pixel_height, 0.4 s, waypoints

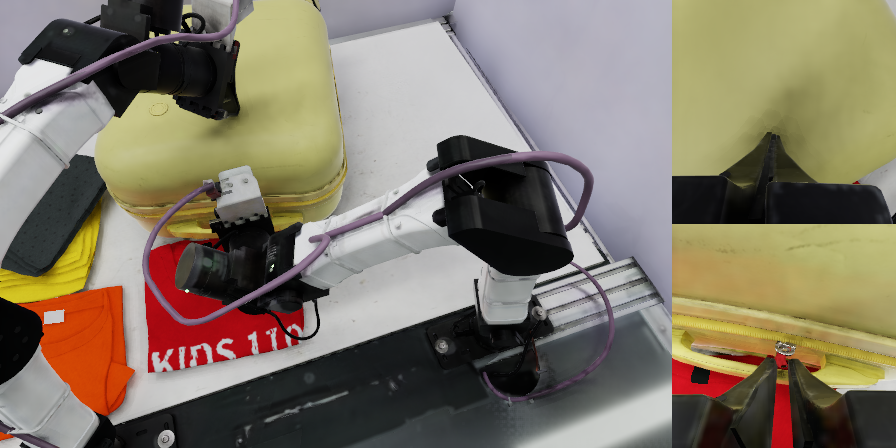R -143 606 352, -25 30 92, 96 -2 27, 8. L -150 466 464, 37 68 63, 88 -5 -47, 0. Camera 719, -1 87 49, 100 1 0

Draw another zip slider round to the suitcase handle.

R236228108495495499492 L236110238497499501500
